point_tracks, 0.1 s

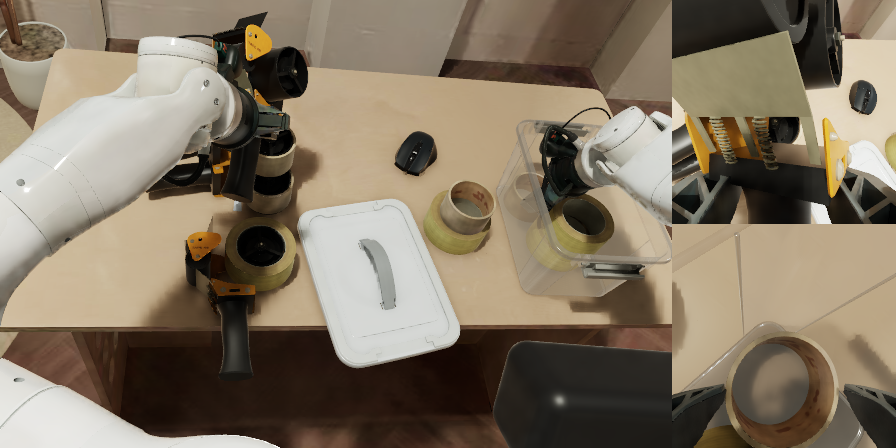R 368 -68 1096, -24 16 96, 65 -70 28, 85. L -119 -132 840, 17 -3 98, 98 10 -17, 41. Camera 853, 17 -56 -81
0: (579.0, 170.5, 0.981)
1: (521.6, 206.8, 1.082)
2: (554.0, 167.2, 1.111)
10: (219.6, 116.4, 0.722)
11: (272.1, 131.0, 0.835)
12: (230.1, 127.7, 0.845)

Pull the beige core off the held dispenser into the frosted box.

0: (587.6, 159.8, 0.956)
1: (528.0, 198.1, 1.057)
2: (561.0, 157.6, 1.086)
10: (219.6, 116.4, 0.722)
11: (257.8, 129.9, 0.838)
12: (244.1, 128.8, 0.842)
